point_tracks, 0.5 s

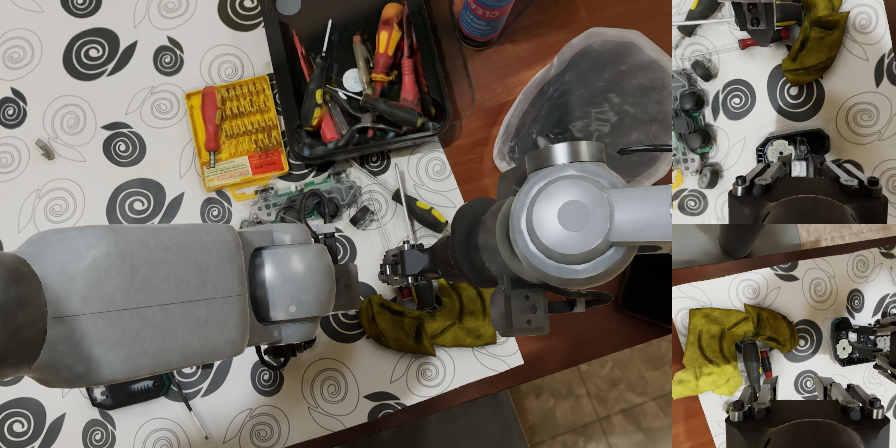R 70 54 899, -34 18 92, -94 4 -35, 42. L -56 110 957, 0 20 98, 12 97 -20, 21. Camera 999, 0 -20 -98
0: (453.3, 258.8, 0.788)
1: (426.8, 272.6, 0.910)
2: (374.3, 276.3, 0.888)
10: (279.8, 310.5, 0.839)
11: (289.1, 338.8, 0.953)
12: (285.2, 303.0, 0.961)

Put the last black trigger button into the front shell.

0: (453.3, 258.6, 0.788)
1: (427.1, 272.4, 0.910)
2: (373.8, 276.1, 0.888)
10: (209.0, 293.0, 0.824)
11: (221.7, 328.0, 0.937)
12: (227.7, 282.0, 0.947)
